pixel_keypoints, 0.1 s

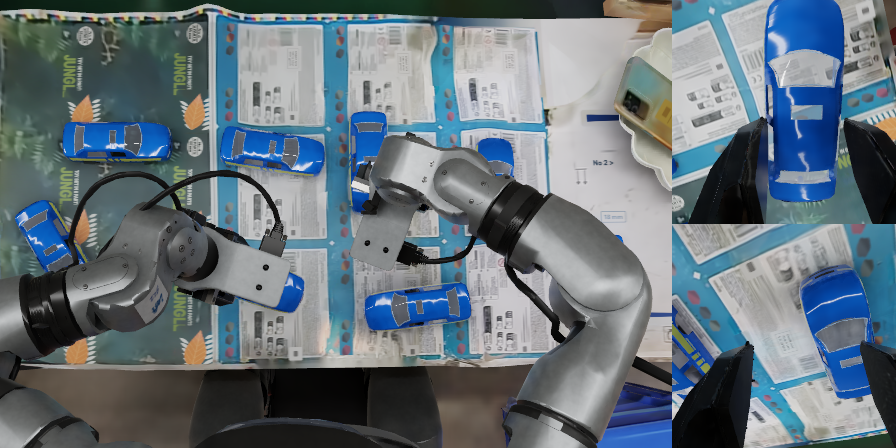R 67 -36 805, 1 7 100, -94 -35 4, 59. L -109 56 768, 27 24 93, -31 94 -15, 42. Camera 865, 3 -13 -99

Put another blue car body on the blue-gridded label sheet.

R571446494592494495528444495 L360528501396603501420535499
